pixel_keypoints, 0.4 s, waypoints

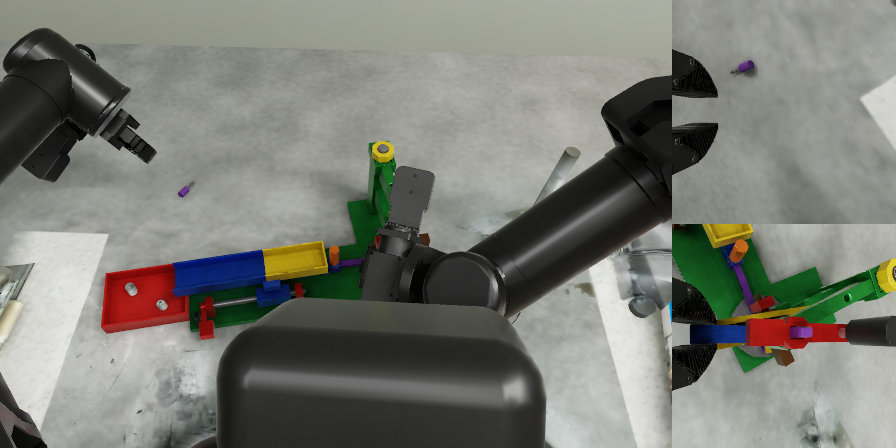R 91 76 812, 13 10 99, 96 22 -15, 17. L -353 -133 968, 6 23 97, -82 -55 18, 23. Camera 833, 0 -59 -81

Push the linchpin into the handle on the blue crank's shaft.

R557573500551571499567577501 L307387551327421543348434540
